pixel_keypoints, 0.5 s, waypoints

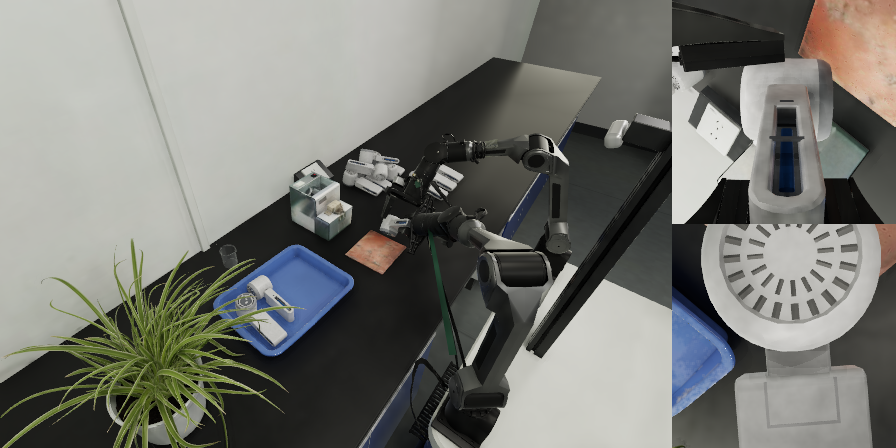R 188 -9 1097, -44 87 22, 88 37 29, 83. L 196 0 1049, -33 1 94, -36 92 -13, 20. Camera 842, 0 -77 -64

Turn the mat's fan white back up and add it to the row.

R583441500548484499578506501 L595500498570505500572495497
